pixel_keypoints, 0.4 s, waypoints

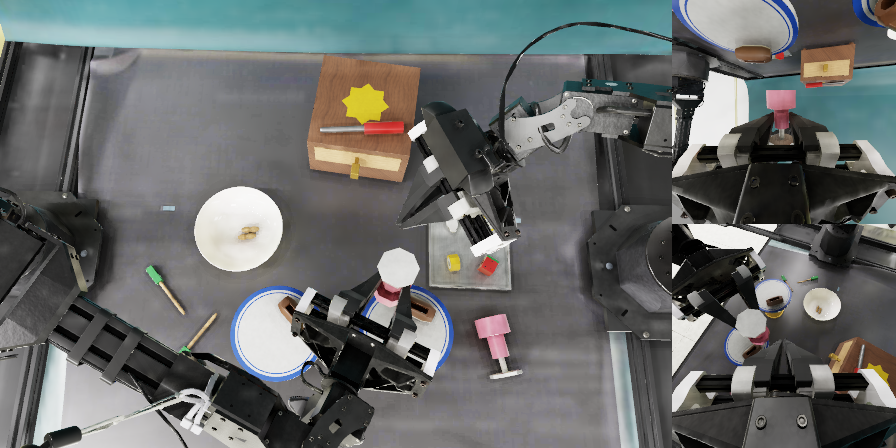R 81 -4 582, -66 50 57, -41 -86 29, 0. L 65 67 594, 42 -63 65, -89 -41 18, 21. Camera 787, -1 -29 -96

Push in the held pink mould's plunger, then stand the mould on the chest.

R664459442580574437570551436 L502779531544638506559652513
